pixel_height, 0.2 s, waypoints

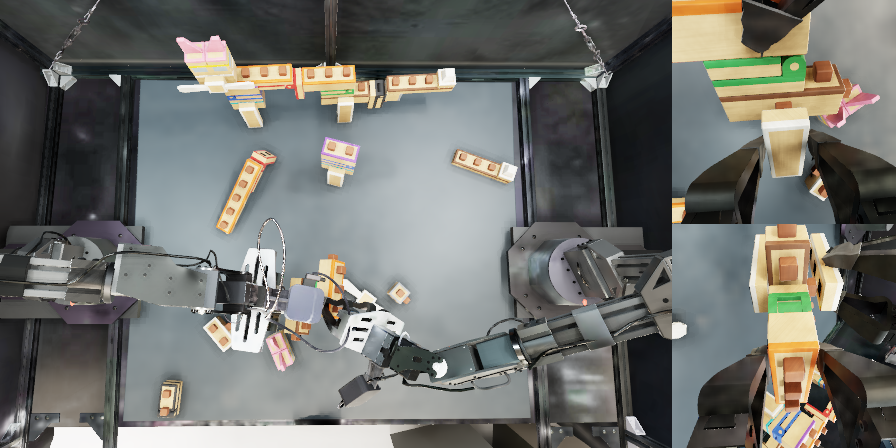R 1 689 -50, -69 64 34, -63 -76 17, 31. L -89 704 -55, 31 94 -15, -10 -12 -99, 31. Camera 850, 2 99 11, 100 -2 0

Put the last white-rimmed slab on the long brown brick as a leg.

R329301161500500500469 L278303142500500500469
